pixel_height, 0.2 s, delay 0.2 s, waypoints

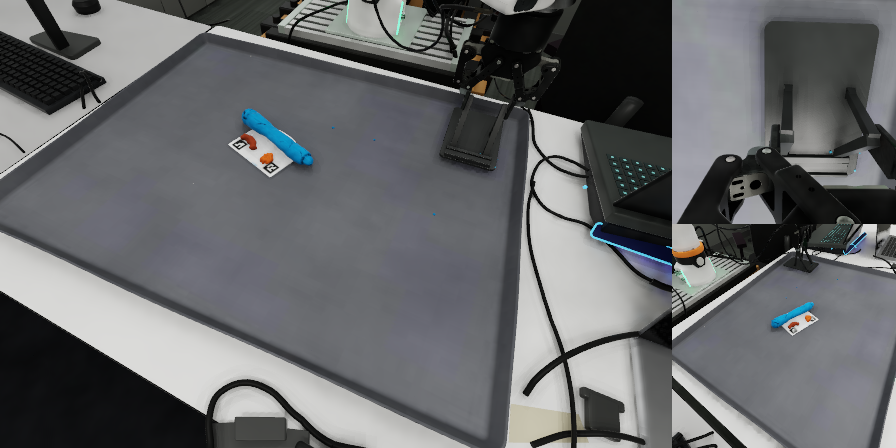R 265 343 480, 0 100 0, 93 0 -37, 69. Camera 414, 2 83 56, 100 -2 0

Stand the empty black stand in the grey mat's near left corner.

R488112068500502500460
